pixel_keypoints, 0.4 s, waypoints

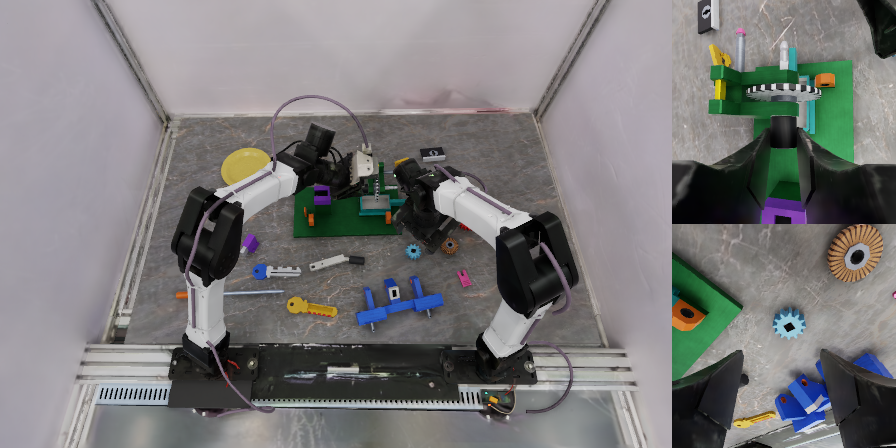R 192 36 992, 16 31 94, 71 63 -33, 78. L 61 -90 1016, 83 13 55, 4 96 -28, 24. Camera 962, -3 -48 -88

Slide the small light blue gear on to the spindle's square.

R579503506567508505596543504 L484432501525455501524437499
